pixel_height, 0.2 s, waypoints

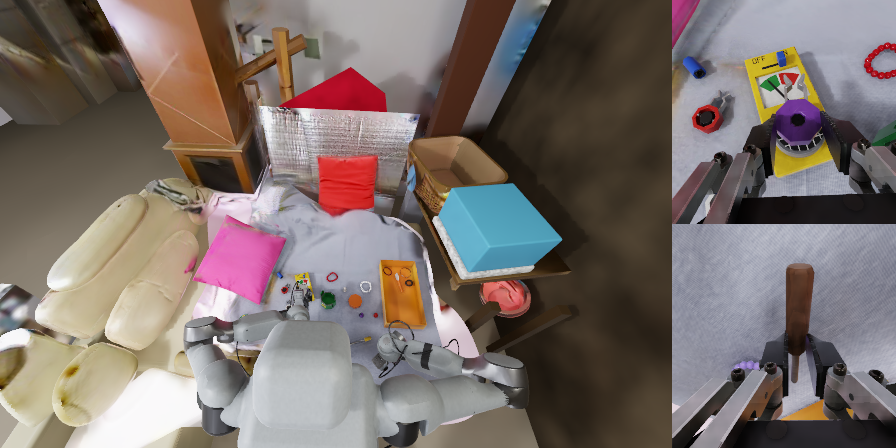R 276 1288 297, 20 96 17, -66 0 75, 17. L -142 1246 594, -2 71 70, 100 0 3, 35. Camera 1330, 1 76 65, 100 -2 0

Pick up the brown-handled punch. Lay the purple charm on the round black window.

R390355042500500500483 L305290082500500500465
